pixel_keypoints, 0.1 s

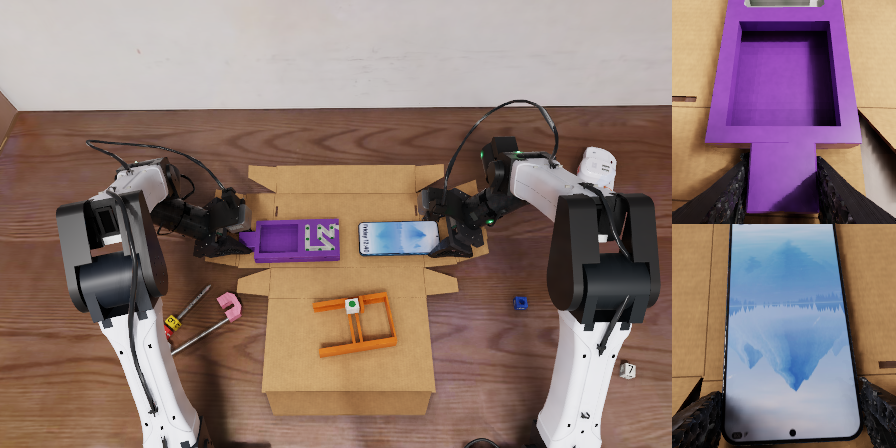R 187 21 898, -60 40 69, 1 -86 51, 75. L -176 34 904, 72 33 61, 3 86 -51, 34. Camera 818, -1 -50 -87

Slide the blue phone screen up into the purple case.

R645475494593531502590495479 L355499504410537513411524494
